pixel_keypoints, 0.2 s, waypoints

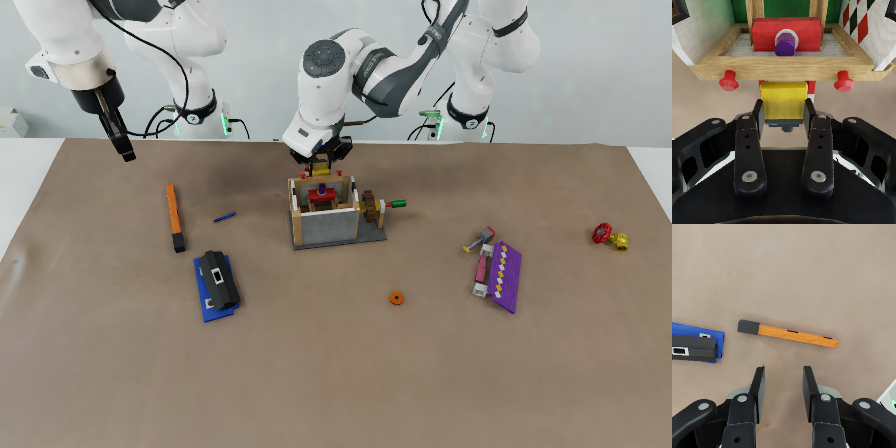R -407 -144 847, -3 60 80, -50 -70 50, 33. L -37 -139 1018, -6 38 92, -99 11 -11, 39. Camera 853, 3 -60 -80

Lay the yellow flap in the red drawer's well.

R267314500295401502289378498 L484371507479415508488414504
